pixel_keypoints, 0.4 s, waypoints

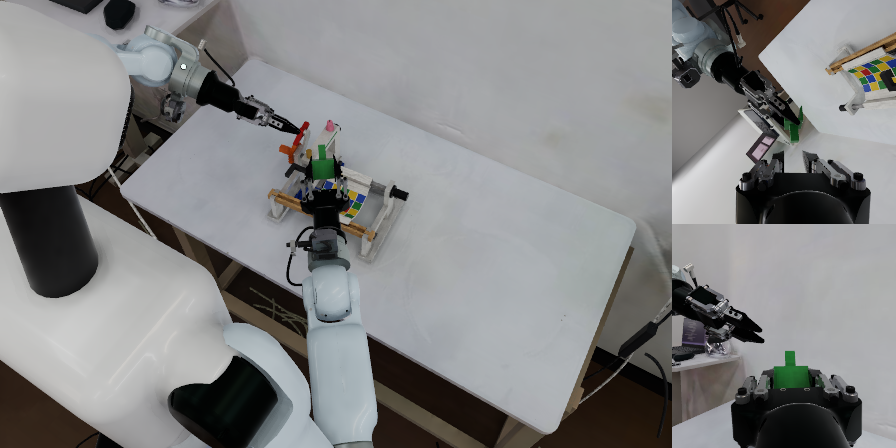R -26 -126 1128, -6 -85 52, 100 -7 0, 44. L -80 -182 1107, 90 41 14, -2 -28 96, 27. Camera 1183, -2 -55 -84

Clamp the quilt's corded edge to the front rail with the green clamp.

R487473498479396495489396495 L402320500459358502458363497
